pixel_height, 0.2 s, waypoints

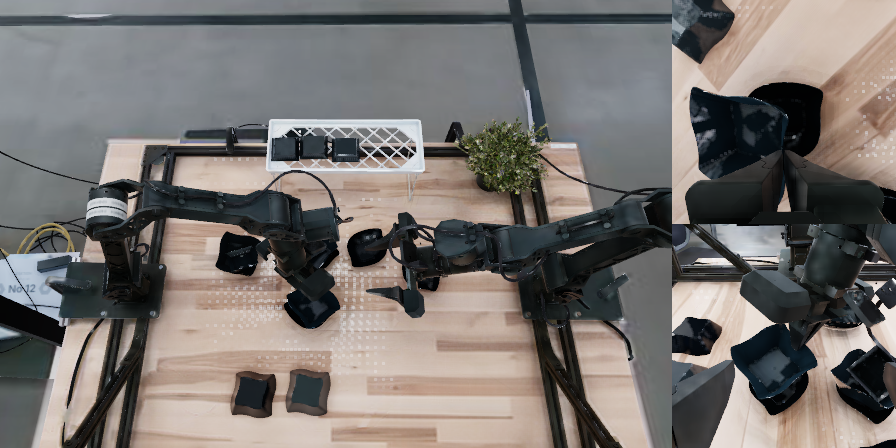R 68 850 290, -92 38 -1, -1 0 100, 79. L -71 957 290, 16 93 -31, -66 34 67, 1. Camera 1049, 0 91 41, 100 0 0

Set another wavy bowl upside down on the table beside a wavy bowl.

R381263228500500512501 L309285097514528477499
